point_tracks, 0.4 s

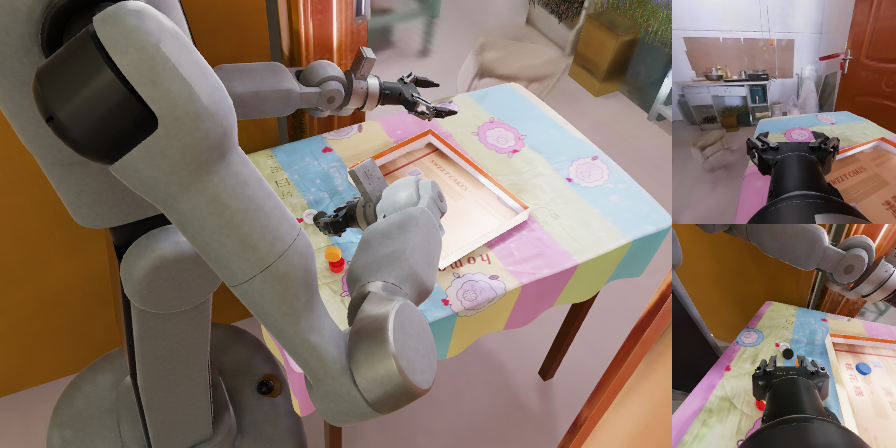R -18 -12 1172, -44 3 90, 76 -51 39, 45. L 246 -275 1323, 93 0 36, 26 71 -65, 102. Camera 896, 0 -67 -74
0: (355.8, 215.0, 1.064)
1: (313.6, 226.5, 1.159)
2: (339.5, 209.4, 1.185)
10: (399.4, 94.1, 1.280)
11: (459.2, 115.0, 1.284)
12: (438.2, 82.7, 1.363)

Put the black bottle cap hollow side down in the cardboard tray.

0: (350.9, 214.7, 1.083)
1: (309.8, 227.2, 1.178)
2: (335.6, 210.2, 1.204)
